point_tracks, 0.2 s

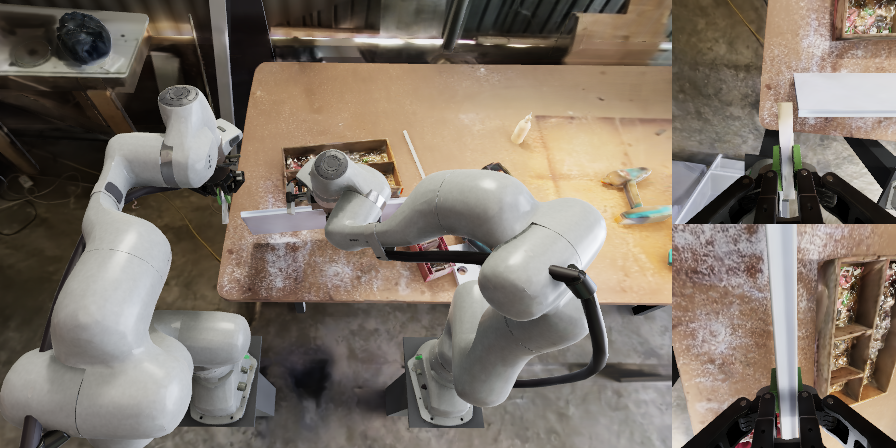R -18 -40 1170, -3 24 97, -10 -97 23, 17. L -279 -67 1026, -1 46 89, 99 -13 8, 13. Camera 1229, 2 -46 -89
0: (330.3, 197.3, 1.053)
1: (330.2, 216.2, 1.165)
2: (328.9, 203.8, 1.174)
10: (211.4, 169.3, 0.919)
11: (230.5, 196.4, 1.027)
12: (216.9, 198.0, 1.025)

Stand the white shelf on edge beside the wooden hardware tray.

0: (330.7, 167.8, 1.070)
1: (330.3, 190.0, 1.180)
2: (329.5, 183.7, 1.187)
10: (211.5, 169.3, 0.919)
11: (227.8, 196.7, 1.027)
12: (219.7, 197.7, 1.025)
